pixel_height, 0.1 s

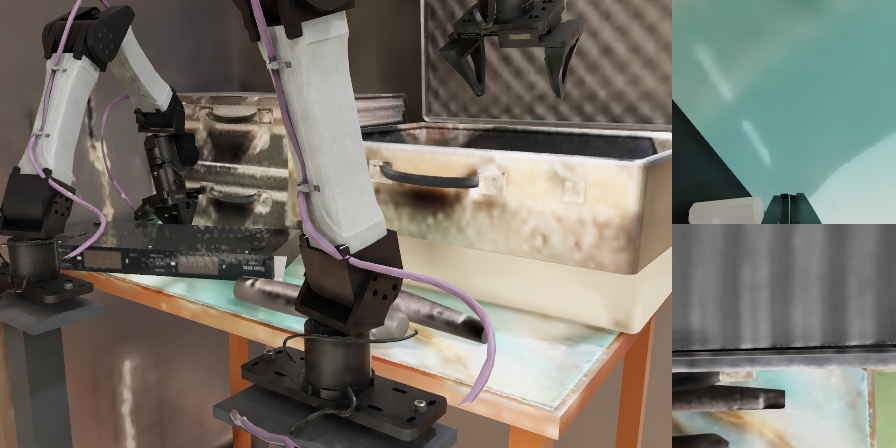R 207 7 751, 29 88 37, 78 1 -62, 90. L -293 293 1198, 25 94 -22, 50 7 86, 0. Camera 309, 0 22 98, 100 0 0

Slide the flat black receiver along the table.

L174238022487501504500
